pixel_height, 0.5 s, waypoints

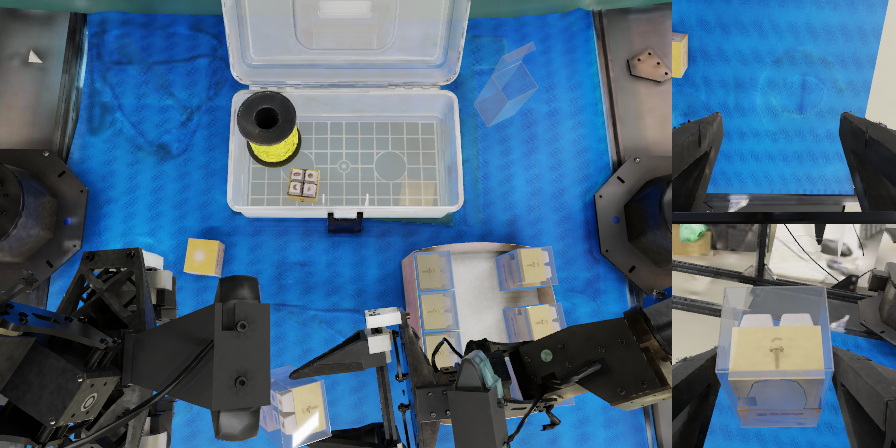R -21 450 -76, -99 6 -13, -13 -13 98, 50. L -146 410 -33, 7 100 -7, 6 -7 -100, 56. Camera 678, 0 98 20, 100 0 0

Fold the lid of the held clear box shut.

R316400167533456444489 L180267143506506477501
